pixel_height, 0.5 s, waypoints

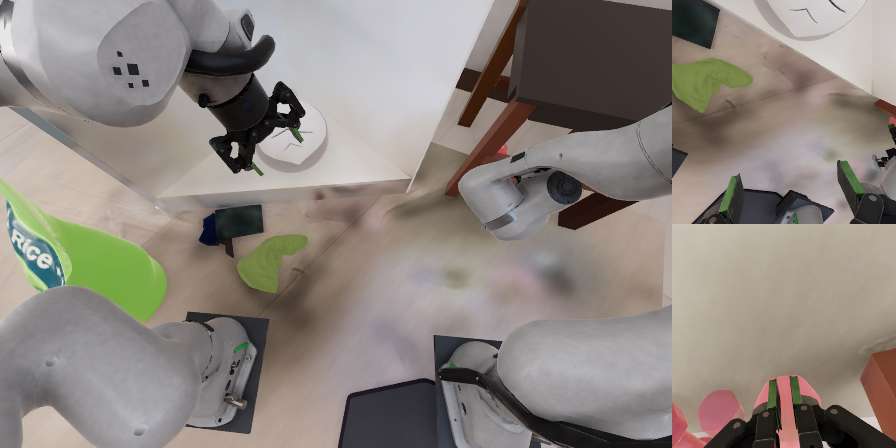R 464 788 386, 12 92 37, -95 0 31, 14. L -113 406 293, 20 98 3, 75 -17 63, 87. Camera 824, -3 93 37, 100 3 0

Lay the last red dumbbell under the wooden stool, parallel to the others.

R492199040501501499501 L280156418500500500499
